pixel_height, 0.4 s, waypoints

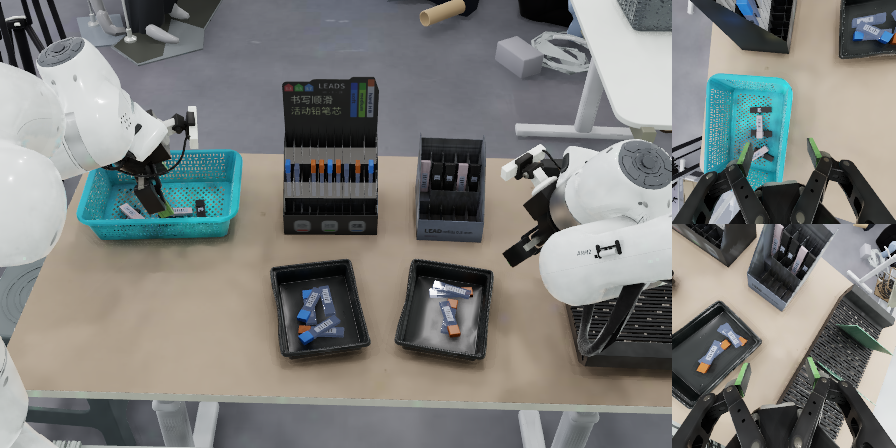R 311 851 880, -17 85 49, 80 -17 57, 81. L -290 845 997, 24 94 24, 21 19 -96, 82. Camera 968, 0 68 74, 100 0 0

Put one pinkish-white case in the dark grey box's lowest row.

R530244117500500500501 L136174127496541514500
